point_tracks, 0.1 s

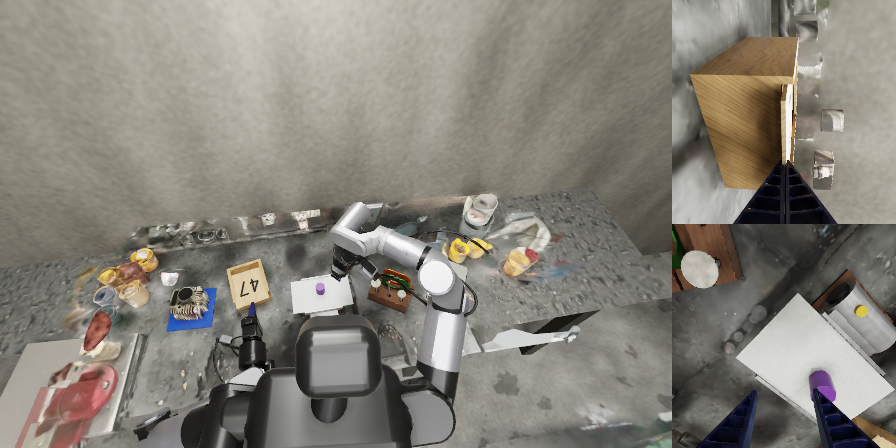R 25 173 1073, 2 62 78, -58 65 -50, 45. L -305 294 1157, -24 -69 68, -4 -69 -72, 3. Camera 1155, -1 -62 -78
0: (343.4, 255.9, 0.980)
1: (348.7, 268.3, 1.090)
2: (337.9, 282.3, 1.057)
10: (254.4, 335.2, 1.075)
11: (251.6, 303.0, 1.149)
12: (253.1, 306.2, 1.165)

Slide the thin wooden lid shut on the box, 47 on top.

0: (343.4, 255.8, 0.980)
1: (348.8, 268.2, 1.090)
2: (337.8, 282.3, 1.057)
10: (253.6, 333.5, 1.078)
11: (250.8, 301.7, 1.152)
12: (252.1, 304.5, 1.167)
